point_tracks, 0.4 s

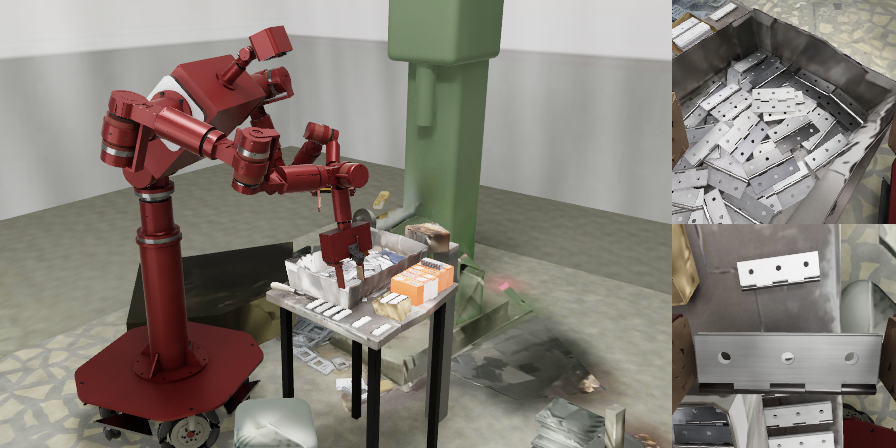R 40 146 1758, 13 97 22, -74 24 -63, 63. L -10 -54 2035, 0 82 -58, -100 1 1, 74. Camera 858, 0 -94 -34
0: (345.6, 235.6, 1.732)
1: (362.4, 275.0, 1.785)
2: (339.7, 284.1, 1.732)
10: (332.9, 175.9, 2.104)
11: (317.4, 206.5, 2.036)
12: (348.1, 206.3, 2.035)

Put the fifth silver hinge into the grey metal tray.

0: (343.0, 210.7, 1.764)
1: (354.3, 245.2, 1.840)
2: (331.0, 251.0, 1.816)
10: (332.8, 175.9, 2.104)
11: (317.2, 206.5, 2.035)
12: (348.0, 206.3, 2.034)
